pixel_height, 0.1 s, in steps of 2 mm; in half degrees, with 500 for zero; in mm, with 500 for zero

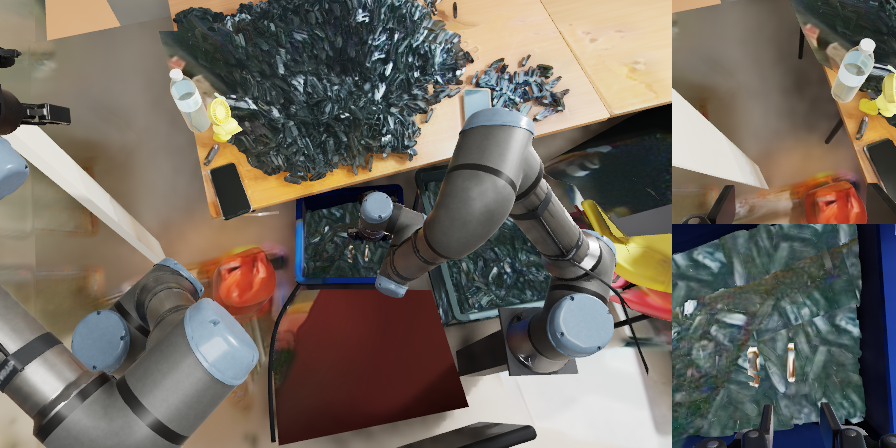R 103 1308 487, 1 100 9, 100 0 -7, 36. L -540 701 497, -3 88 48, 100 1 4, 88. Camera 1722, 0 92 38, 100 0 0

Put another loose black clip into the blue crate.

done
